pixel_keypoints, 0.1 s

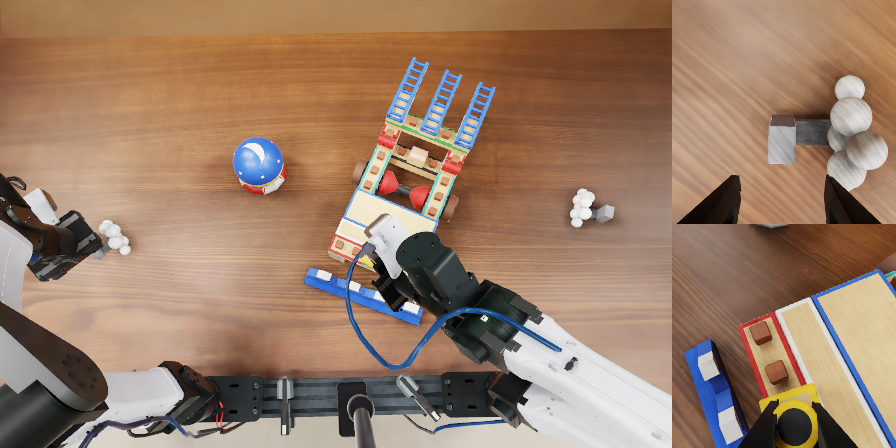R 66 53 684, -48 -26 84, 73 -65 21, 17. L -441 43 728, -17 12 98, 76 -62 20, 39. Camera 780, 0 -30 -95

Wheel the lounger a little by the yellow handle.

R592579487534551488548532489 L213530500264520501232554499
